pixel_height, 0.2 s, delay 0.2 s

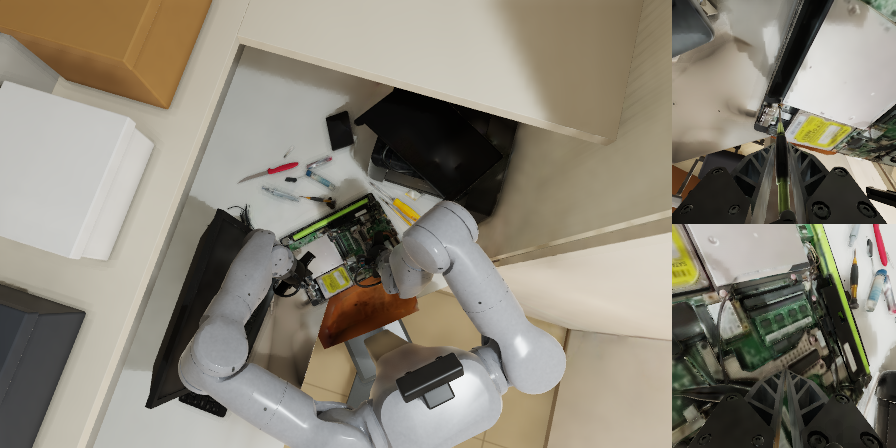R 92 1275 166, -31 83 46, -1 -48 87, 0. L -77 1226 41, 36 88 -30, 64 0 77, 12. Camera 1309, 0 98 18, 100 0 0

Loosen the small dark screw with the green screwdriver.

R367245035500500500500 L310285084500500500488
